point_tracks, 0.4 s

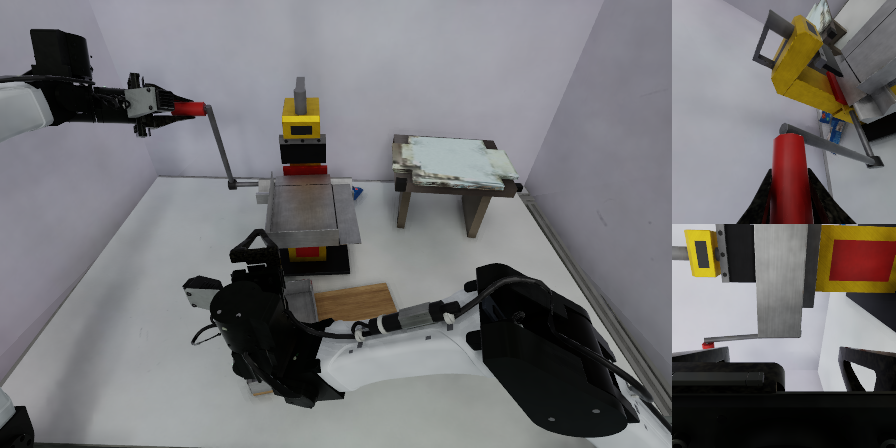R -120 54 551, -13 -62 78, 2 78 63, 95. L -280 -215 629, 83 -13 54, 1 98 21, 25. Camera 589, 1 -75 -66
0: (259.8, 317.8, 0.458)
1: (257.7, 230.1, 0.515)
2: (268.4, 280.5, 0.587)
10: (111.2, 105.8, 0.565)
11: (188.7, 122.1, 0.634)
12: (186.1, 96.9, 0.624)

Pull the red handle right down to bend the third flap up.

0: (259.9, 317.2, 0.457)
1: (257.8, 229.4, 0.514)
2: (268.2, 279.8, 0.586)
10: (107.8, 115.1, 0.554)
11: (186.2, 124.3, 0.621)
12: (185.1, 113.0, 0.617)
